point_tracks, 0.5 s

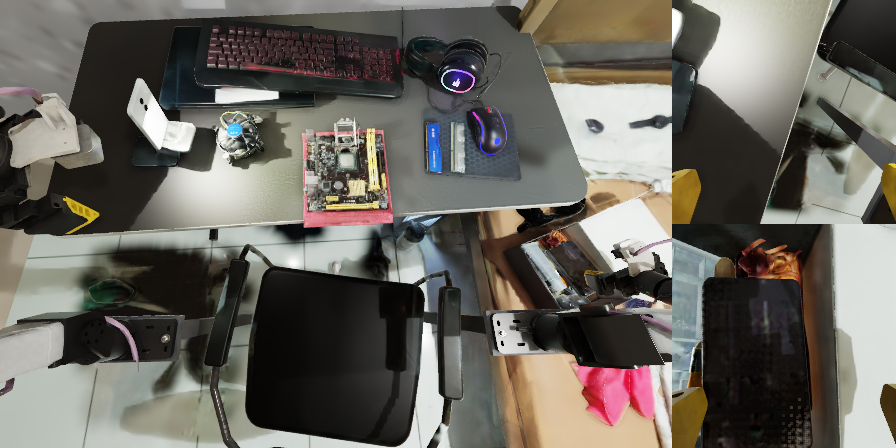R 736 116 721, 2 -23 97, 90 -43 -12, 93. L -369 -56 389, 21 20 96, 39 88 -27, 94. Camera 547, 1 -29 -96
0: (660.3, 287.3, 0.604)
1: (587.6, 275.4, 0.727)
2: (630.1, 258.4, 0.714)
10: (-48.3, 145.7, 0.274)
11: (88.0, 219.7, 0.373)
12: (77.8, 153.9, 0.404)

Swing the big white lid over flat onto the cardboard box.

0: (667.3, 284.0, 0.580)
1: (586.0, 279.3, 0.690)
2: (620.6, 263.4, 0.706)
10: (-48.8, 145.9, 0.273)
11: (87.9, 220.0, 0.373)
12: (77.5, 153.8, 0.404)
